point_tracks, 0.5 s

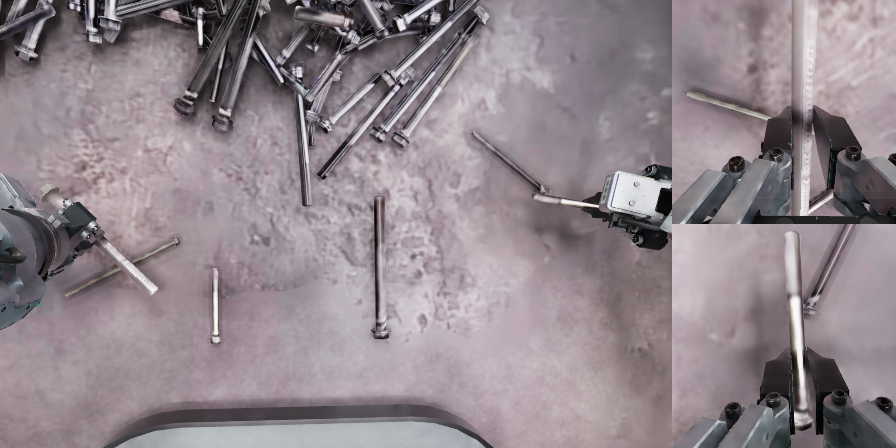R 329 -24 656, -23 -6 97, 18 -98 -2, 10. L -289 15 603, -8 -3 100, 69 -72 3, 14. Camera 702, 9 3 -100
0: (668.9, 208.3, 0.540)
1: (586.4, 217.0, 0.657)
2: (590.6, 194.6, 0.656)
10: (45.6, 244.1, 0.484)
11: (104.8, 226.6, 0.604)
12: (84.8, 247.1, 0.602)

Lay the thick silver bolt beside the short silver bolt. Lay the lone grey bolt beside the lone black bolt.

0: (670.1, 208.6, 0.540)
1: (588.2, 213.9, 0.656)
2: (591.0, 198.8, 0.656)
10: (102.6, 255.3, 0.488)
11: (142.0, 237.8, 0.608)
12: (136.0, 253.3, 0.608)
